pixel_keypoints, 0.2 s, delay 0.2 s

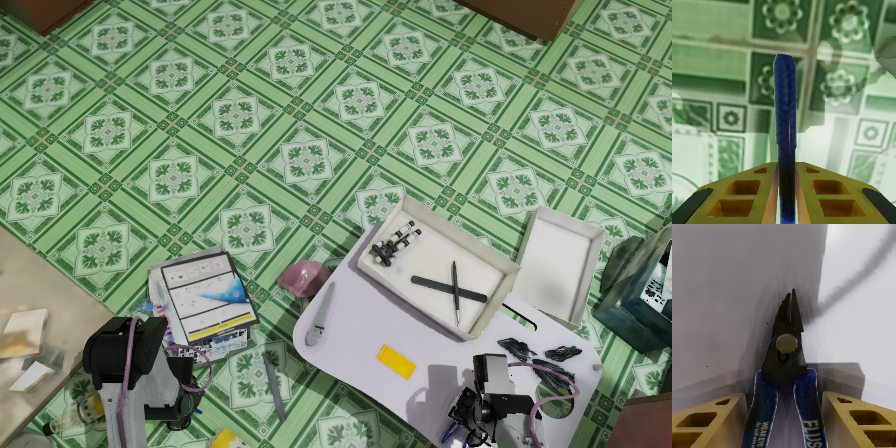R 275 399 969, 1 41 91, 82 52 -25, 39. L -375 448 1182, -17 34 93, 49 -79 37, 8. Camera 1321, 0 -42 -91

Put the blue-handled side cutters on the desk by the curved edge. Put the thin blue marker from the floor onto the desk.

R649785500623776499645800501 L344768500353761499349773501
